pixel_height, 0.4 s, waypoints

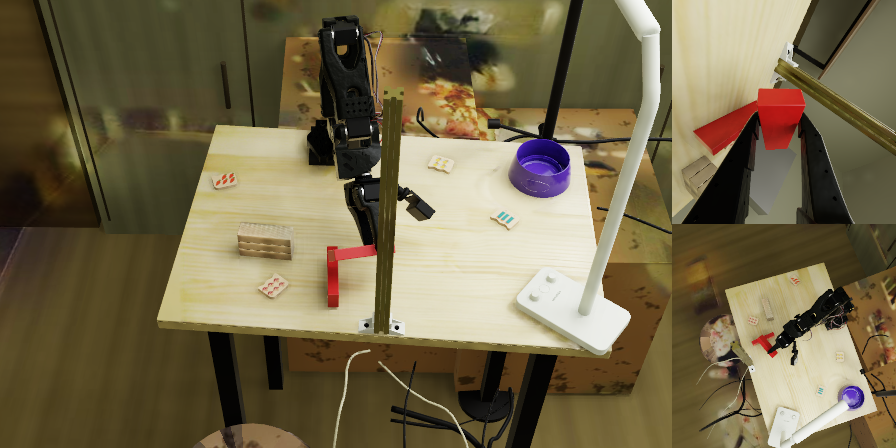R 45 927 811, 12 64 -76, 33 -74 -58, 27. Camera 991, 0 74 67, 100 1 0

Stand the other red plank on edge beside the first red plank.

R354243061471518484491
